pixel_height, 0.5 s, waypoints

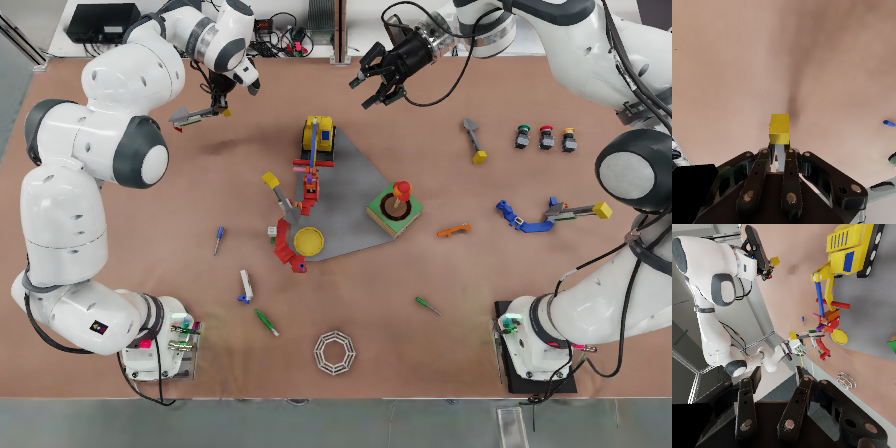R 54 657 557, -81 37 -46, 51 83 -23, 56. L -387 907 718, -43 89 -14, 29 -1 -96, 16. Camera 1058, 0 94 34, 100 0 0

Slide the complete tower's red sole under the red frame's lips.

R360094403500500500501 L248102295501536478485
